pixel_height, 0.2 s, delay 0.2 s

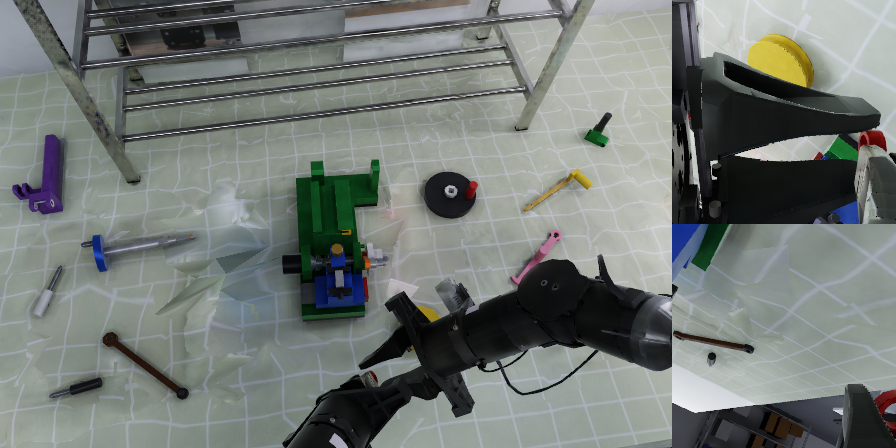R 51 596 129, -71 68 -17, 54 36 -76, 27. L 33 583 112, 32 75 58, -78 56 -30, 7. Camera 676, 0 88 48, 100 0 0

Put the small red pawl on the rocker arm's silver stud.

R398367098500500500499 L365388092500500500493
